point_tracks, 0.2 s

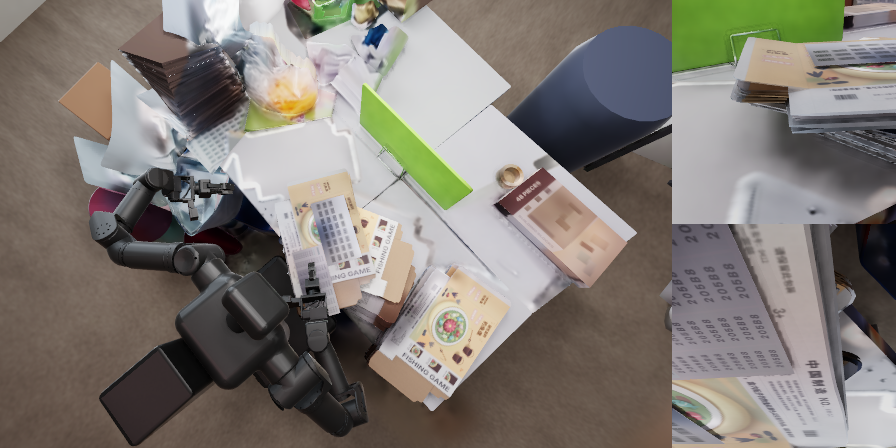R -98 181 1345, -9 -71 70, -7 -70 -71, 24. L -440 -145 1357, 89 -5 44, -42 23 88, 35. Camera 1484, 0 -19 -98
0: (313.4, 292.9, 1.260)
1: (312.7, 271.1, 1.360)
2: (311.4, 264.7, 1.329)
10: (198.6, 189.0, 1.304)
11: (229.0, 191.1, 1.381)
12: (230.8, 186.8, 1.333)

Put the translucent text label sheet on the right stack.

0: (313.5, 293.6, 1.263)
1: (312.9, 272.3, 1.365)
2: (311.6, 265.5, 1.333)
10: (198.6, 189.0, 1.304)
11: (229.0, 191.1, 1.381)
12: (230.8, 186.7, 1.332)
